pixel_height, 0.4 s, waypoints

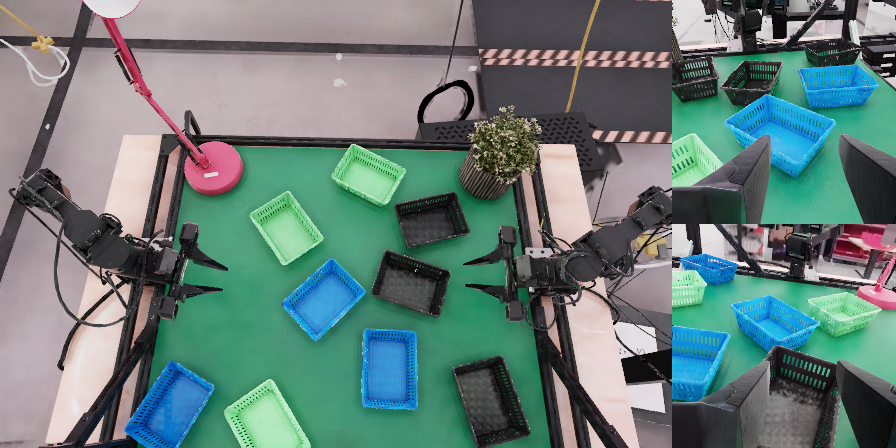R 263 833 237, -97 24 4, 1 -12 99, 37. L -222 815 224, 96 26 -13, -14 3 -99, 36. Camera 1004, 0 92 38, 100 0 0

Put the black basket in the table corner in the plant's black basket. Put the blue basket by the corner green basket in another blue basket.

R490320159480484463499 L194332173499527552499
